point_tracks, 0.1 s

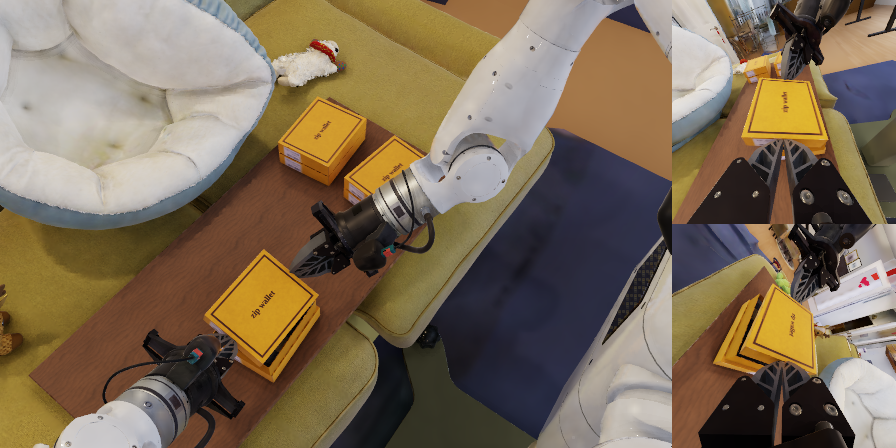R -56 67 982, -82 53 22, -56 -62 -55, 0. L -149 164 913, 34 -27 90, 78 61 -11, 0. Camera 974, 0 -55 -83
0: (365.1, 225.7, 0.955)
1: (301.4, 273.6, 0.987)
2: (293.3, 265.6, 0.977)
10: (177.4, 387.8, 0.805)
11: (231.9, 349.3, 0.912)
12: (220.6, 340.0, 0.914)

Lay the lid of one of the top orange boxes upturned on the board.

0: (362.9, 221.2, 0.954)
1: (299.5, 271.3, 0.982)
2: (291.8, 264.7, 0.969)
10: (182.3, 389.8, 0.802)
11: (235.1, 346.6, 0.908)
12: (224.1, 336.6, 0.909)
